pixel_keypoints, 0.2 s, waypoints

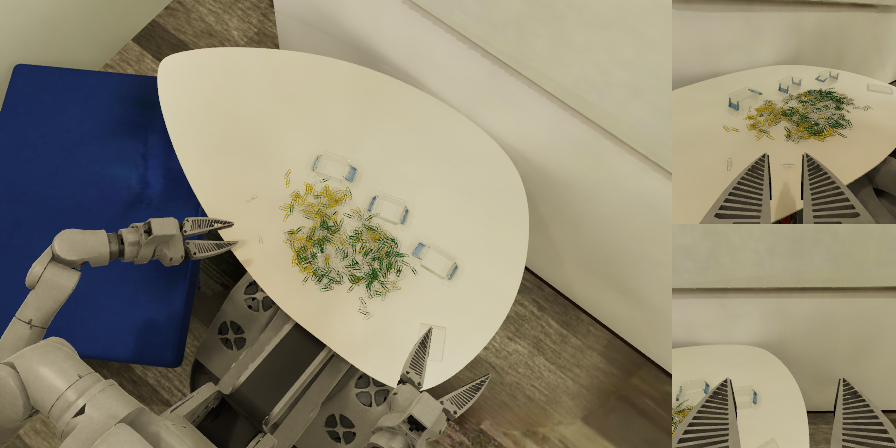R 219 240 1075, 60 -56 58, 76 61 -20, 119. L -244 25 1347, 84 -8 53, 27 92 -28, 38. Camera 1383, 0 -29 -96

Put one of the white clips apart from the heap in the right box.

L350525511405536510398498511
